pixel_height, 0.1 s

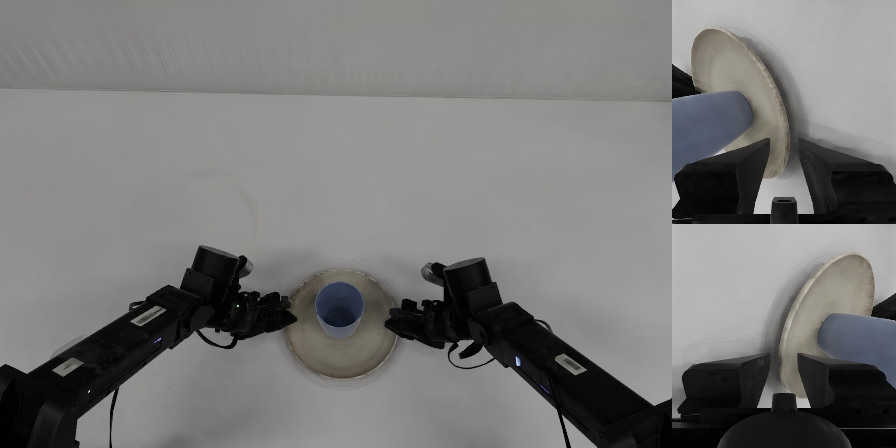R 95 858 267, -63 75 19, -76 -65 3, 28. L -95 854 277, 65 75 13, -76 65 1, 27. Camera 881, -1 88 48, 100 1 0

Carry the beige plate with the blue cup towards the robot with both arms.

R405325039500500500501 L277319042500500500501
